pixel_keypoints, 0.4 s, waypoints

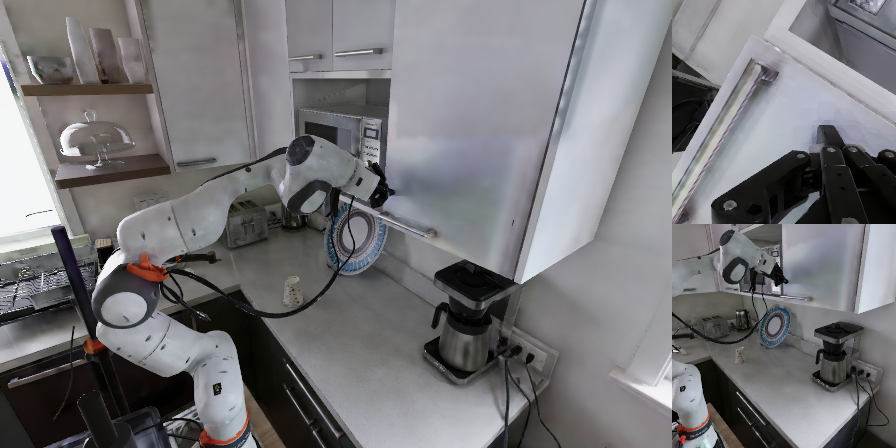R 149 -88 912, 66 18 73, -5 -96 28, 0. Camera 897, 0 -91 -40

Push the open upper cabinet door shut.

R531433521556456519555446519
